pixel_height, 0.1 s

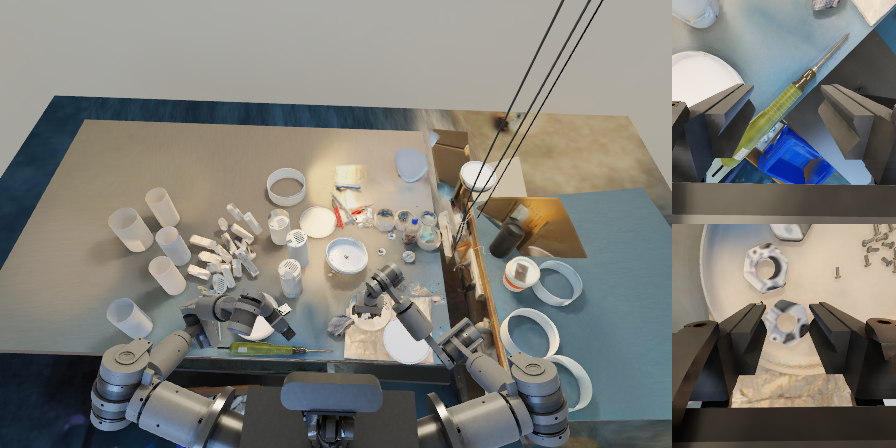R 148 1419 538, 2 99 13, 100 -1 -9, 32. L -140 1249 429, 13 98 11, 68 -1 -74, 49. Camera 1463, 2 83 56, 100 -2 0

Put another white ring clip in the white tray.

R366316034500500500468 L284327214500500500502
